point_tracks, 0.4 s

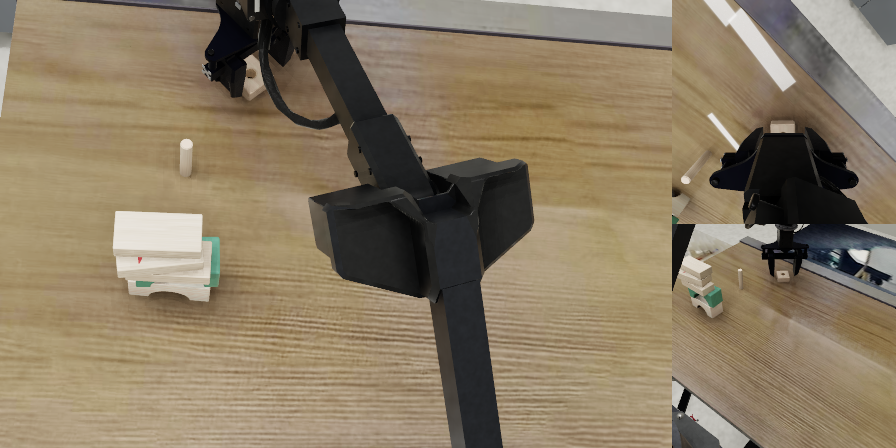R -67 -131 808, -15 42 90, 71 -58 39, 46. Camera 710, 15 -41 -90
0: (265.4, -32.3, 0.701)
1: (222.6, 85.1, 0.795)
2: (283.1, 43.0, 0.821)

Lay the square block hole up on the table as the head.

0: (263.7, -26.7, 0.707)
1: (221.4, 88.0, 0.802)
2: (281.1, 46.7, 0.828)
